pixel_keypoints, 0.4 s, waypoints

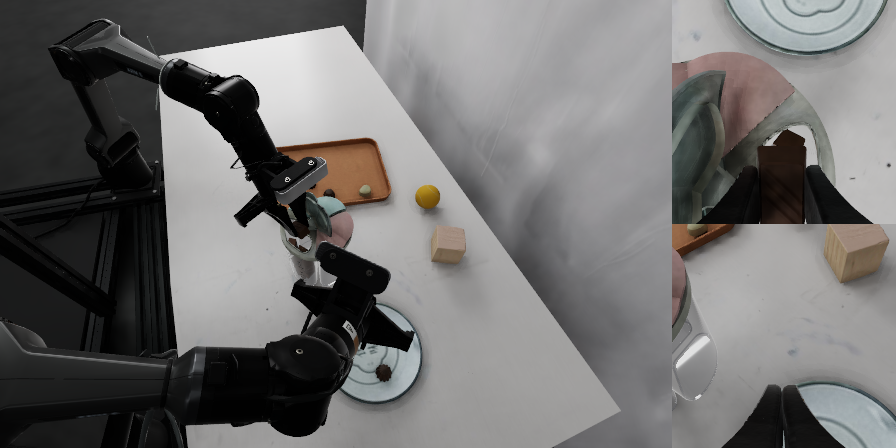R 42 102 514, 32 -17 93, 89 38 -24, 0. L -68 2 608, 36 77 52, -68 60 -42, 19. Camera 681, 0 -57 -82

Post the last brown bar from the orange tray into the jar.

R503658499521598501536608499 L428413491455510494466496486
